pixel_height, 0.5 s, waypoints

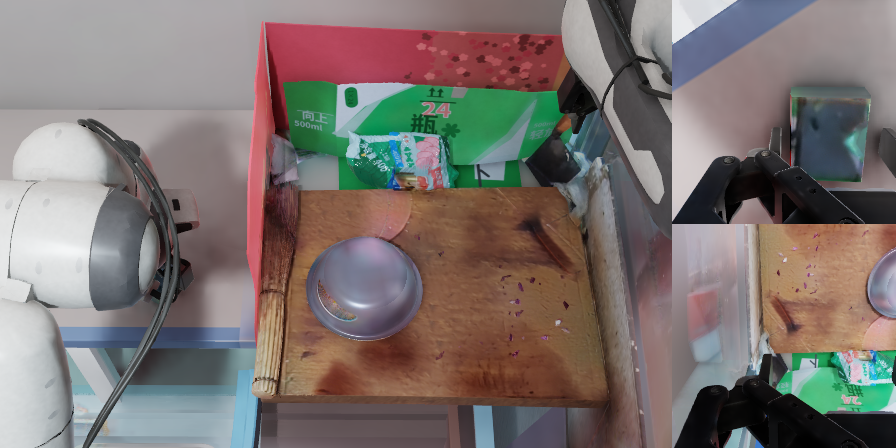R 318 732 607, 0 100 8, -100 0 2, 87. L -296 1217 681, 0 100 0, -86 0 51, 72. Camera 1227, 0 84 55, 100 0 0

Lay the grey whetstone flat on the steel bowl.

R614128495500499500501 L158280017500500500438
